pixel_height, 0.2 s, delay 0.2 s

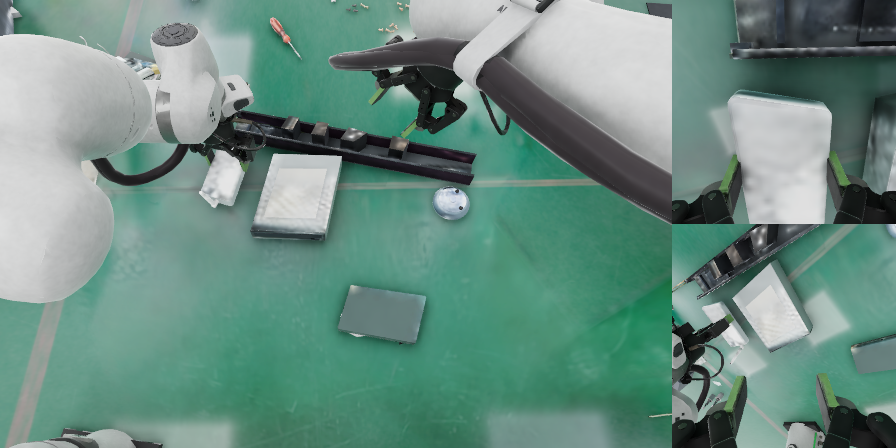R 86 536 443, -41 91 7, 70 36 -61, 65. L -235 811 535, 2 100 -2, 98 -2 -20, 73. Camera 851, 0 90 43, 100 0 0

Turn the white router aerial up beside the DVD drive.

R392114315500500500501 L231166018501500502460
